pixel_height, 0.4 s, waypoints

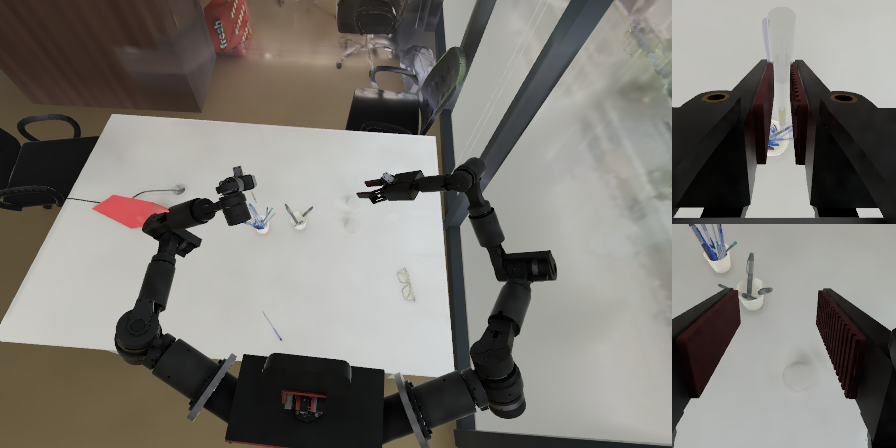R 119 1005 692, -64 67 38, 52 1 86, 47. L -291 1018 724, -10 79 61, 96 -8 25, 10. Camera 1367, 2 88 48, 100 -2 0

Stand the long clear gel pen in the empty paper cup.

R365189364500500500502 L254206205500500501495
